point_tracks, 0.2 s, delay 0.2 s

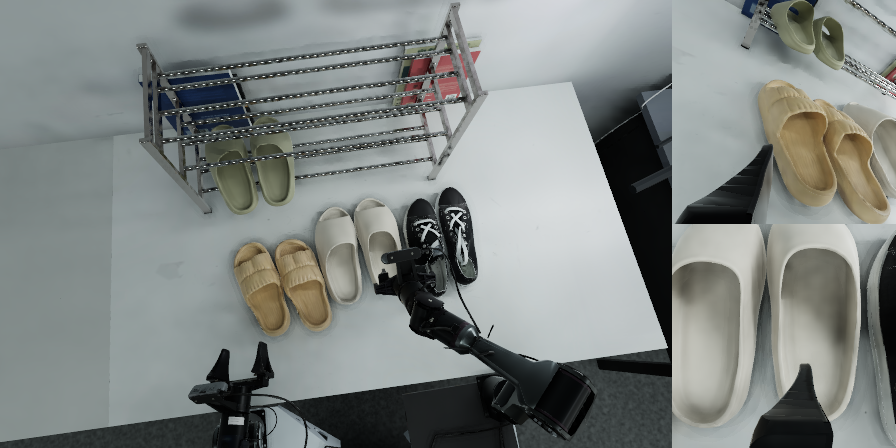R 151 114 1014, -9 -28 96, 98 -20 3, 60. L -207 282 920, 0 -83 55, 87 -27 -41, 100. Camera 1105, 0 -27 -96
0: (410.3, 292.0, 0.899)
1: (381.6, 273.9, 1.012)
2: (413.6, 267.2, 1.015)
10: (235.5, 409.8, 0.854)
11: (264.5, 347.4, 0.896)
12: (222.2, 355.1, 0.945)

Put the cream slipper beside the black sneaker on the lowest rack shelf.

0: (411.1, 305.7, 0.907)
1: (372.2, 289.2, 1.016)
2: (418.4, 275.1, 1.024)
